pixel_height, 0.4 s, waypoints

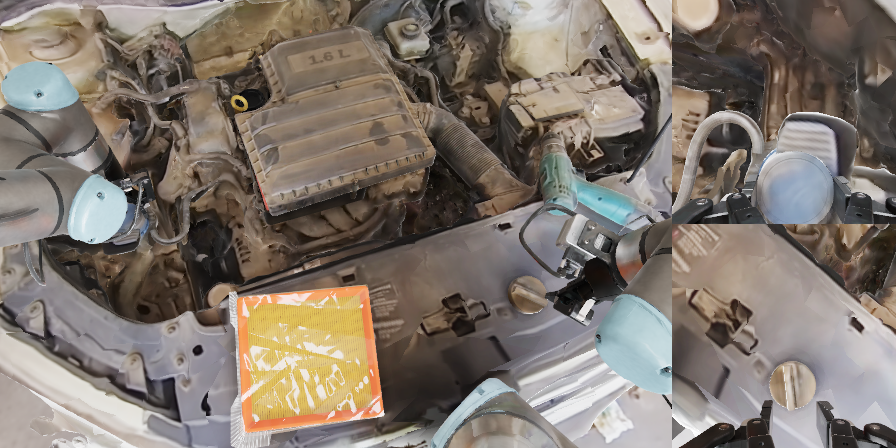R 338 647 284, -9 96 26, 51 -18 84, 39. L -377 731 453, -1 100 -2, -91 -1 -41, 62. Camera 761, 0 86 52, 100 0 0

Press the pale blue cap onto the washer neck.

R561285114500500500501 L127220025501500496460
